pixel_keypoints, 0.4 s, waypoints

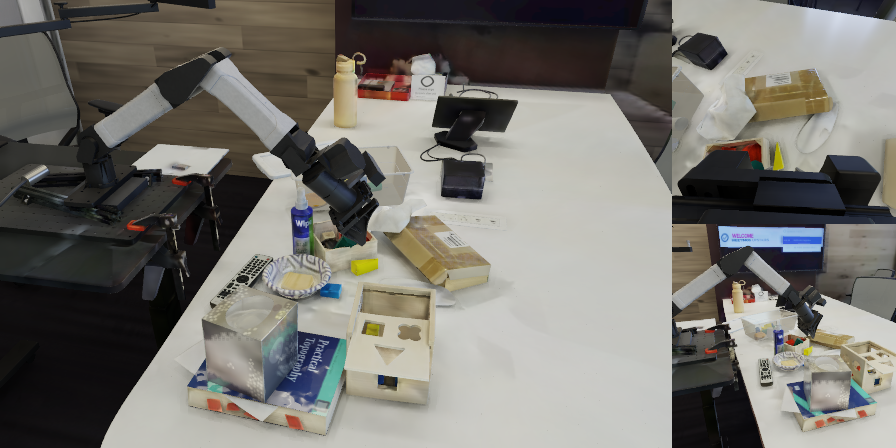R 48 28 1181, 66 52 55, 22 56 -80, 34. Camera 726, 0 -87 -50

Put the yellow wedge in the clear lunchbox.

R499529530525546542533568554
